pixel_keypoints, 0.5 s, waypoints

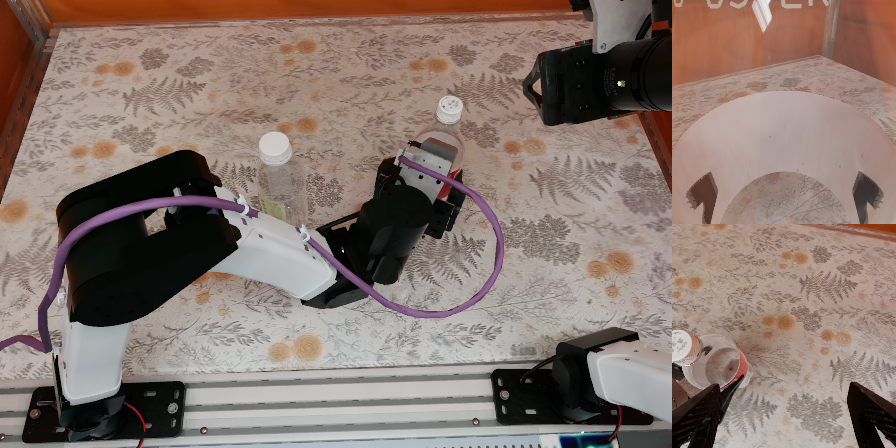R 235 -150 533, -18 -23 96, 96 -23 12, 69. L 135 -78 705, 46 -68 57, 88 41 -23, 69. Camera 708, -1 -49 -87

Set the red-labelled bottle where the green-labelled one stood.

R811278498684300498765274499 L531414392600344405544311403
